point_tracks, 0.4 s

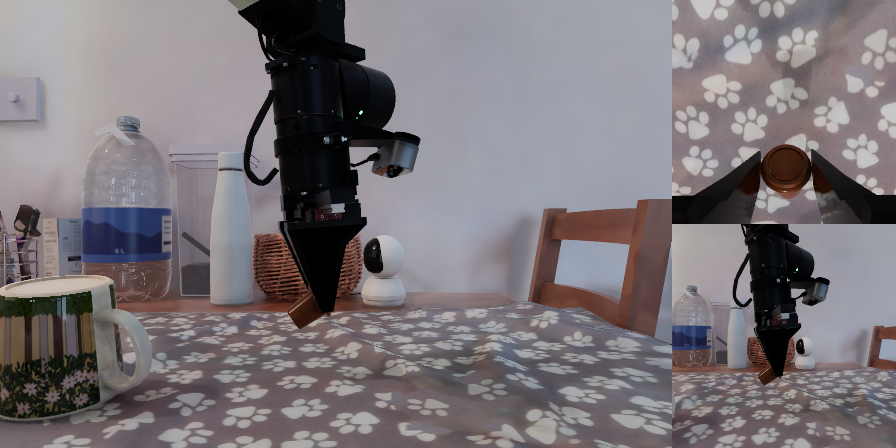R -13 60 380, 8 100 2, 21 0 -98, 30. Camera 131, -1 -100 0
0: (309.3, 153.1, 0.377)
1: (316.0, 290.9, 0.404)
2: (326.3, 300.3, 0.356)

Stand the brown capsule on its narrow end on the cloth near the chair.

0: (255.8, 166.5, 0.420)
1: (300.9, 280.4, 0.452)
2: (307.8, 286.6, 0.415)
